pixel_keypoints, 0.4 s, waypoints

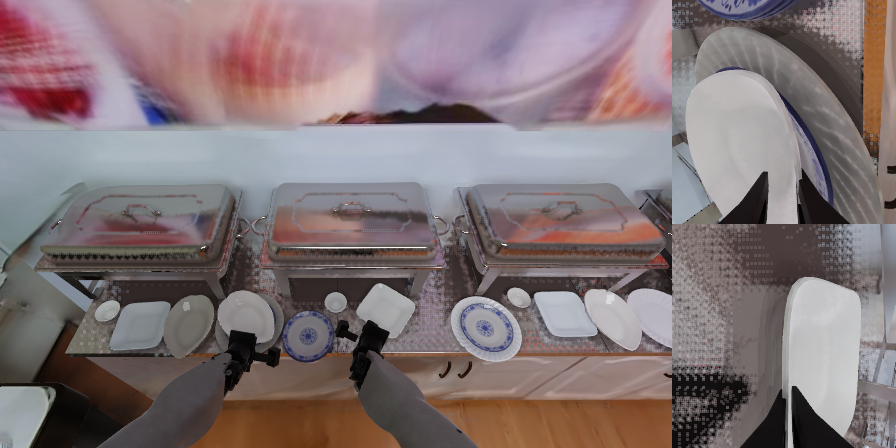R 116 309 1001, 20 -22 96, 35 -90 -28, 4. L -248 329 955, 2 -3 100, -16 99 4, 17. Base. Camera 980, 0 -66 -75

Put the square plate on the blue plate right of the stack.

R534687500538656498540651501 L402698500413683500416659500 B500500500
